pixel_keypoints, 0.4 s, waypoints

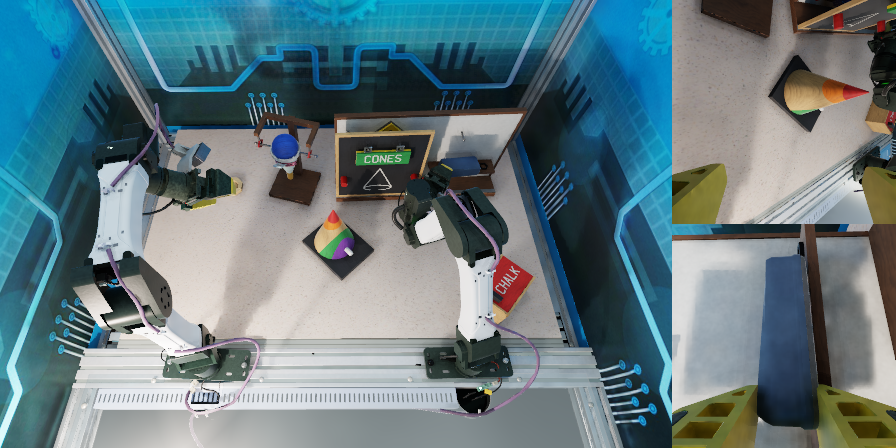R 305 -139 1050, 65 -64 41, -2 53 85, 29. L -256 -64 841, 66 14 74, 75 -22 -62, 75. Camera 961, -1 -50 -87

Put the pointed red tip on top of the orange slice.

R585465502610419506607432498 L333440500399448497373466502
